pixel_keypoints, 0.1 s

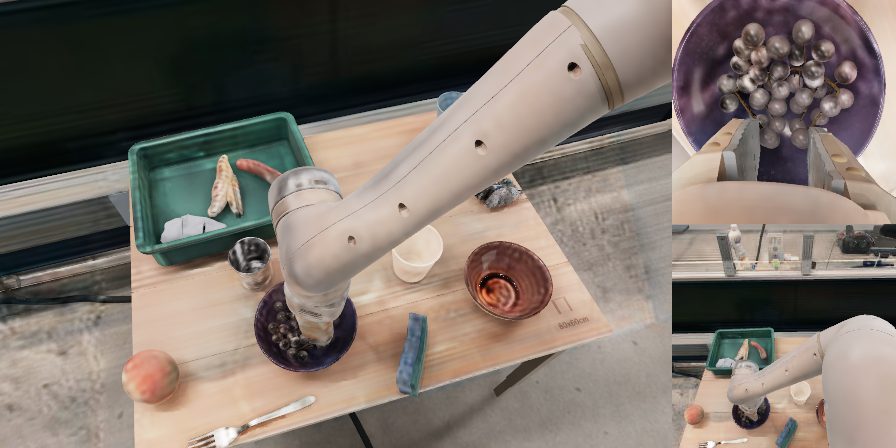R -16 159 707, 0 56 83, 24 -81 54, 41. Camera 736, 0 -56 -83

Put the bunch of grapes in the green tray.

R487585457487647478491629448
